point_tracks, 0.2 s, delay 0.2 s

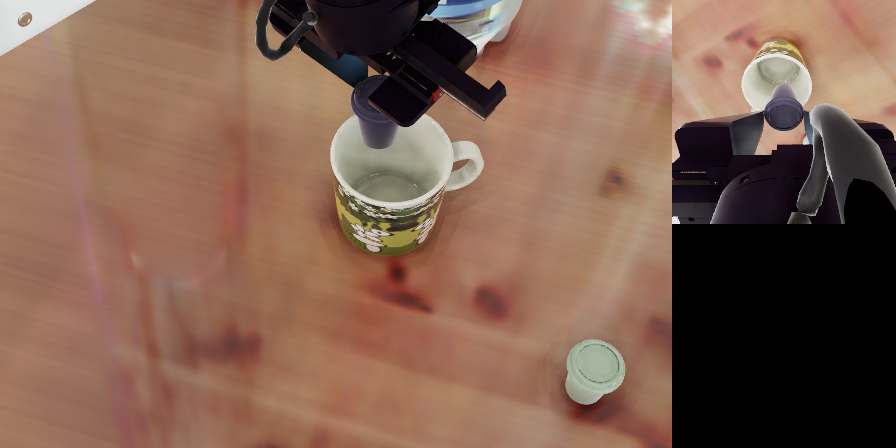R 27 -79 603, 15 37 92, -71 -60 36, 35. Camera 618, 0 -51 -86
0: (353.2, -25.4, 0.493)
1: (414.5, 119.3, 0.593)
2: (347.8, 68.8, 0.613)

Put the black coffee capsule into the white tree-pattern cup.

0: (376.5, -22.2, 0.496)
1: (410.6, 104.7, 0.602)
2: (386.7, 86.1, 0.609)
